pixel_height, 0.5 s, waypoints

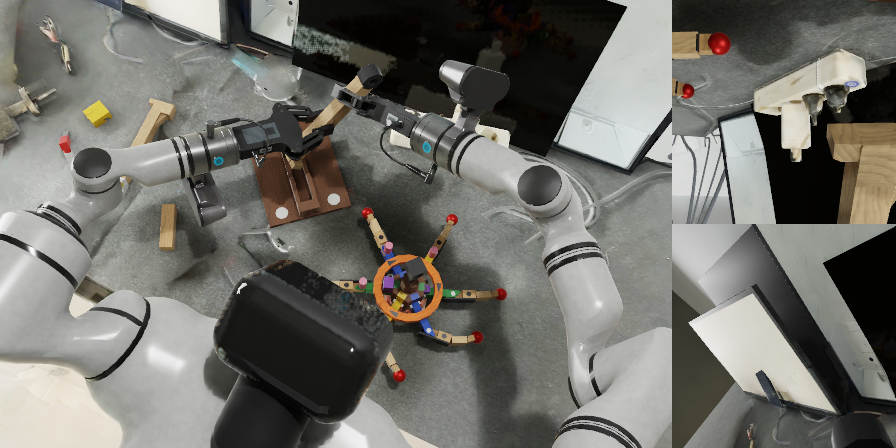R 26 754 507, -64 38 66, 69 67 28, 45. L -21 799 488, 90 21 38, -39 1 92, 20. Camera 1013, 0 93 38, 100 0 0

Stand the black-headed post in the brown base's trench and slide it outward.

R353096259500500500455 L322123215500500500480
